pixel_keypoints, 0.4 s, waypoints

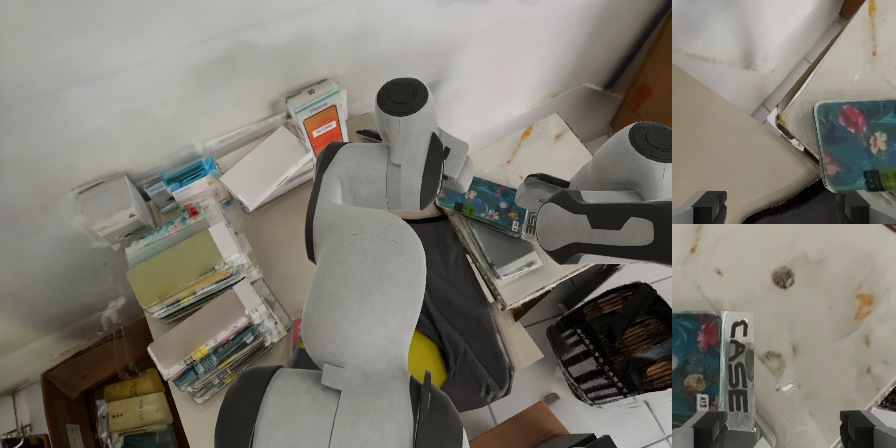R 400 0 906, -1 37 93, 93 34 -13, 63. L 150 -89 952, 22 29 93, 88 34 -32, 62. Camera 962, 0 -39 -92

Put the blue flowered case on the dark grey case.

R763457496706489497755515494 L579378515603430516560407514
